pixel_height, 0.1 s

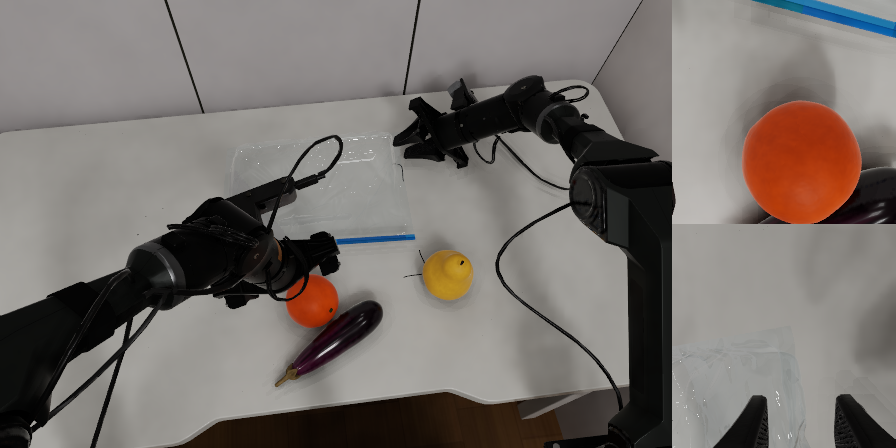R 124 707 562, -74 65 17, 62 76 -18, 28. L -65 633 277, 15 96 25, 94 -22 28, 99. Camera 751, 0 87 49, 100 0 0

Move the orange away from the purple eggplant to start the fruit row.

R406146043500499500501 L294287117495506502501
